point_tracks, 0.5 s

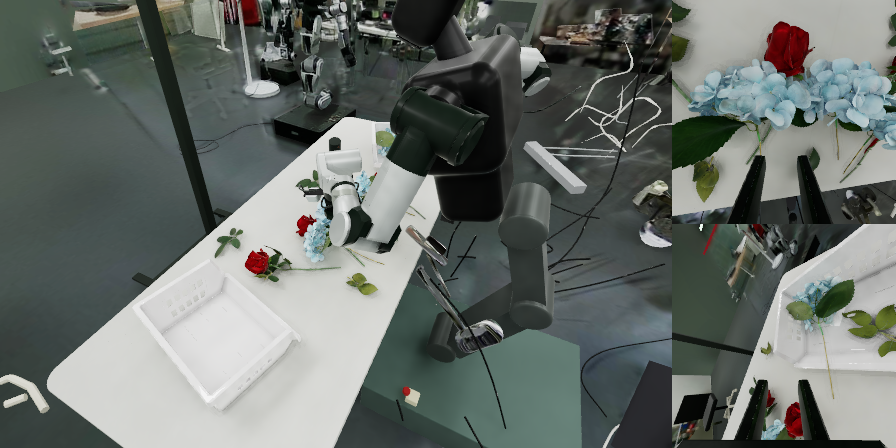R 300 -374 1441, -52 -6 85, 71 52 47, 31. L 9 -29 1147, 1 58 81, 32 -77 55, 31. Camera 880, -1 -75 -66
0: (429.8, 129.2, 1.339)
1: (404.3, 130.1, 1.429)
2: (411.8, 138.0, 1.453)
10: (338.6, 191.5, 1.050)
11: (341.1, 209.6, 1.161)
12: (336.2, 221.3, 1.133)

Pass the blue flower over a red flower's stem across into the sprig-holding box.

0: (429.8, 129.3, 1.339)
1: (404.2, 130.0, 1.429)
2: (411.9, 138.1, 1.454)
10: (370.5, 205.0, 1.077)
11: (364.0, 230.5, 1.169)
12: (359.0, 238.7, 1.128)
